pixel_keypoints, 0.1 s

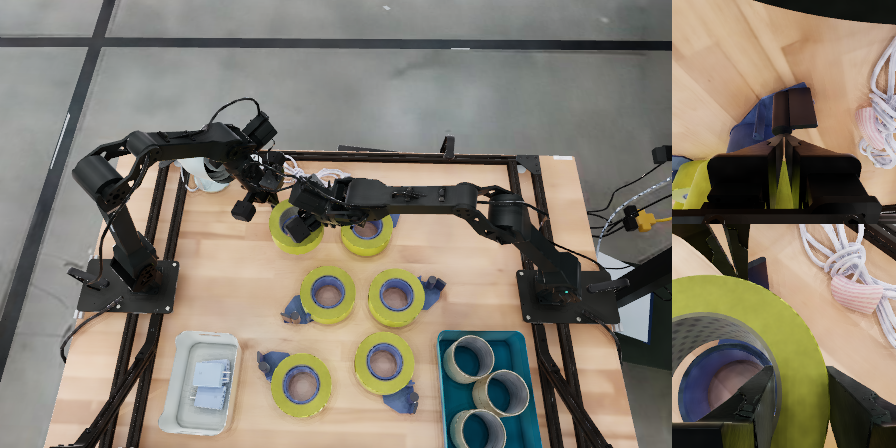R -54 -35 1048, -39 -6 92, 75 -61 28, 26. L -148 -51 1100, 41 53 74, 41 -83 37, 0. Camera 1040, 0 -42 -91

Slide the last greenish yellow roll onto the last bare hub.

R495481505473482508480475501 L412425503440465504436475503
